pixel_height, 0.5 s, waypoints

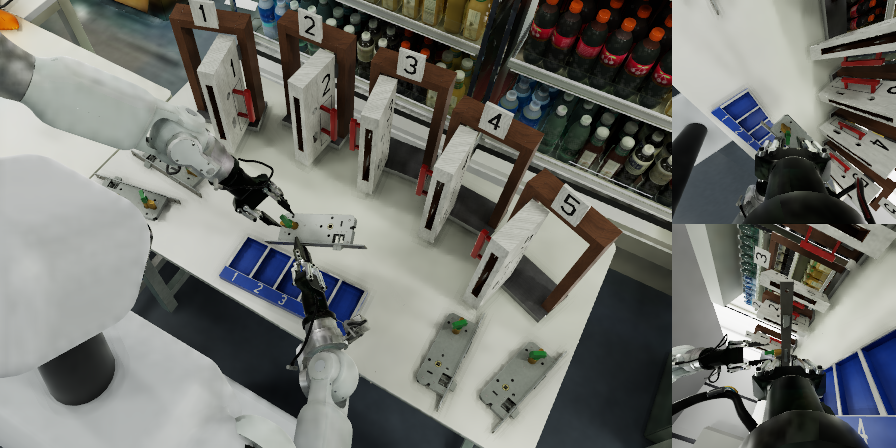R -81 1062 577, -25 0 97, 39 91 10, 20. L -110 1014 609, 56 82 -6, 73 -46 50, 37. Camera 1179, 0 86 51, 100 0 0

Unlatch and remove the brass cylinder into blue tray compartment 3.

R299243117499499500480 L286220161500500500486
